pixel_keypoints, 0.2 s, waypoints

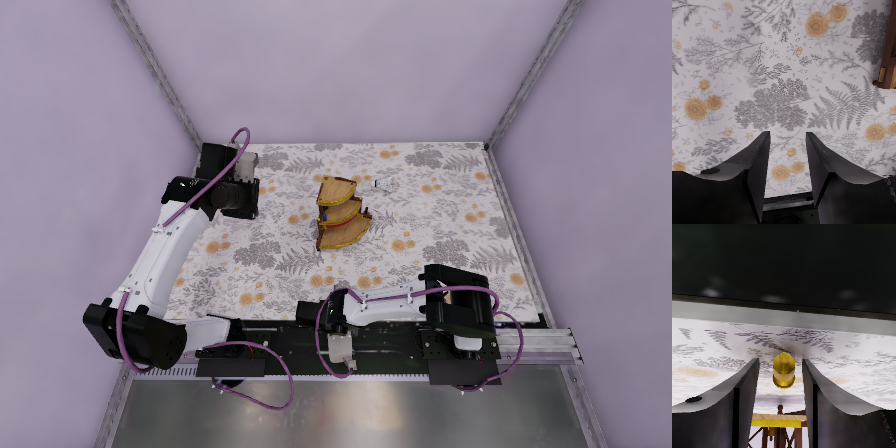R 5 235 845, 0 30 96, -99 11 -3, 36. L -227 -35 765, 12 -7 99, 98 15 -11, 29. Camera 858, -2 -51 -86

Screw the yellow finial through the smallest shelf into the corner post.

R502618500505619499498621501 L393482500425483499405478501
